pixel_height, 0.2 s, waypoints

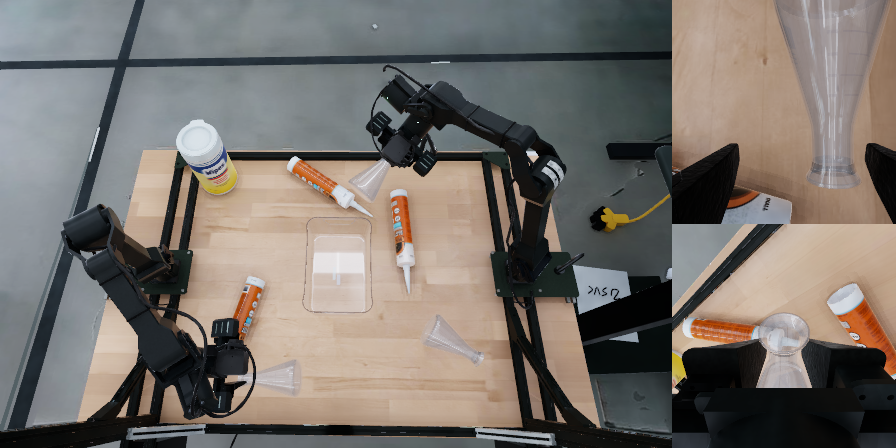R 125 872 553, -34 94 -2, 76 26 -60, 32. L -225 949 54, 46 89 0, 0 0 -100, 64. Camera 1029, -1 92 39, 100 1 0

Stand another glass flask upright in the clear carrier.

R384160182517490495468 L242370074500499504499
